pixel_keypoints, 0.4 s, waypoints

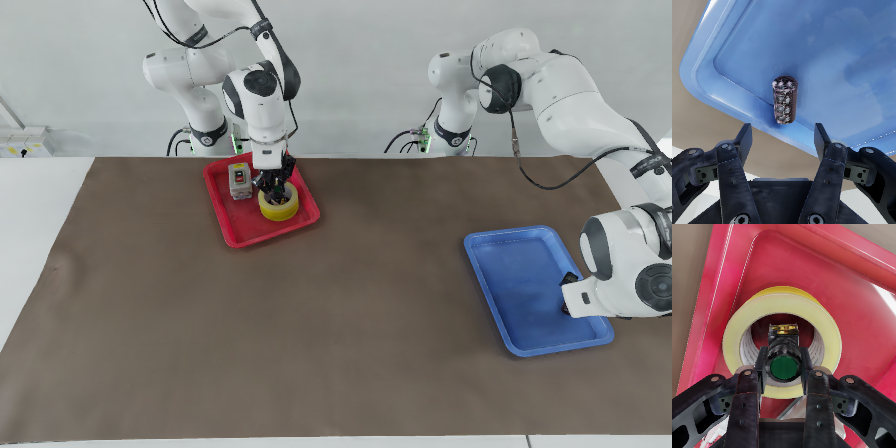R -164 -91 1080, -2 58 81, -68 59 -44, 31. L 570 167 898, 27 21 94, -79 -51 34, 63. Camera 889, 2 -59 -81

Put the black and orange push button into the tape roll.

R438412518445455510440460522 L765604500727591502765624498
